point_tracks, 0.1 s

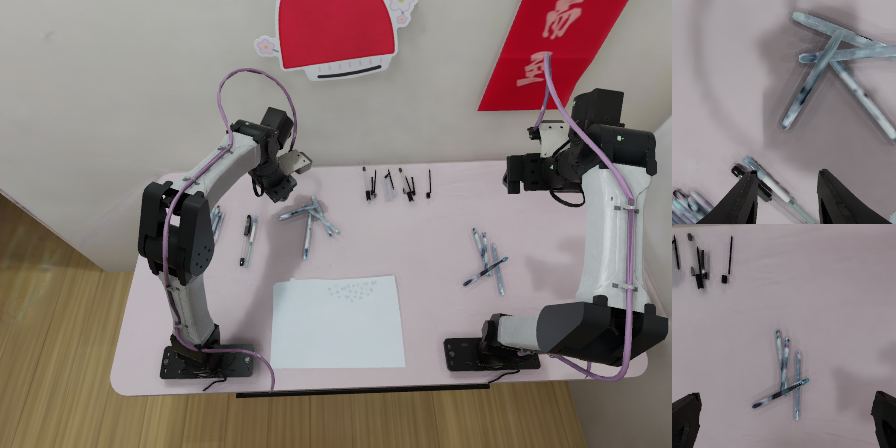R 380 -85 767, 1 5 100, 100 -1 -1, 90. L -138 -76 965, 7 34 94, 69 66 -29, 31. Camera 934, -1 -48 -88
0: (566.8, 168.0, 0.647)
1: (502.9, 180.4, 0.767)
2: (559.5, 179.7, 0.766)
10: (268.2, 169.6, 0.852)
11: (286.3, 199.4, 0.957)
12: (272.8, 186.2, 0.972)

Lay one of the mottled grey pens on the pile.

10: (281.6, 170.3, 0.883)
11: (295.7, 202.1, 0.984)
12: (285.4, 187.9, 1.002)
